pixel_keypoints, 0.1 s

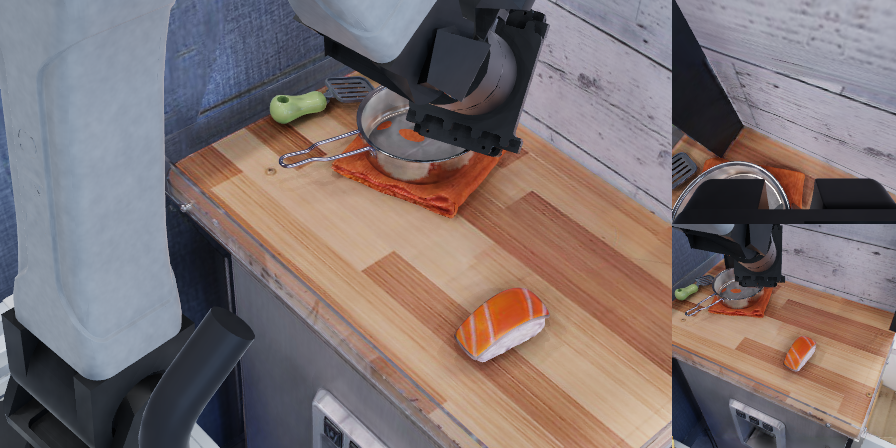R 106 -62 830, 30 -4 95, 91 30 -28, 5. Camera 571, 0 -71 -71

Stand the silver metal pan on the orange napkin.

R608368499630376498656387500
